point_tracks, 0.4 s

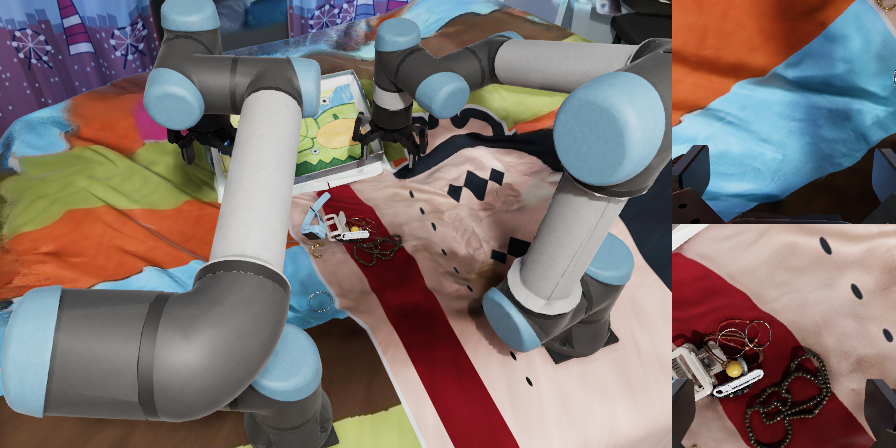R 106 -132 1335, 1 66 75, 96 21 -19, 85. L -203 -98 1114, -2 65 76, 94 26 -20, 85. Camera 1104, 0 -66 -76
0: (392.1, 112.1, 1.245)
1: (363.4, 153.8, 1.345)
2: (414.2, 163.7, 1.325)
10: (205.7, 110.3, 1.023)
11: (243.7, 173.7, 1.104)
12: (187.2, 158.5, 1.125)

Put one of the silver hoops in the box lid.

0: (355.8, 132.6, 1.270)
1: (330.1, 172.5, 1.370)
2: (379.8, 181.5, 1.352)
10: (205.7, 110.4, 1.023)
11: (243.7, 173.8, 1.104)
12: (187.2, 158.6, 1.125)
